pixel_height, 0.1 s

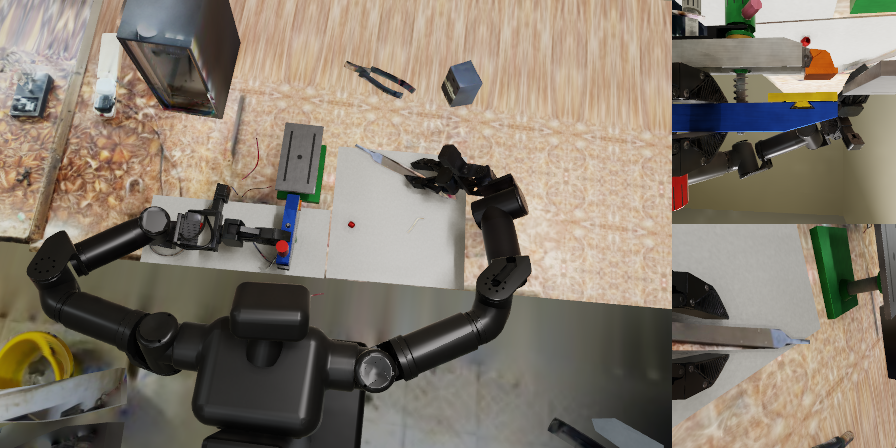R 225 1415 565, -67 65 36, 48 0 88, 36. L -125 1297 336, 99 1 -10, 1 -100 1, 26. Camera 1445, 0 96 28, 100 0 0

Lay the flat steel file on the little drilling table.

R412172026500500500499 L286238147500500500474
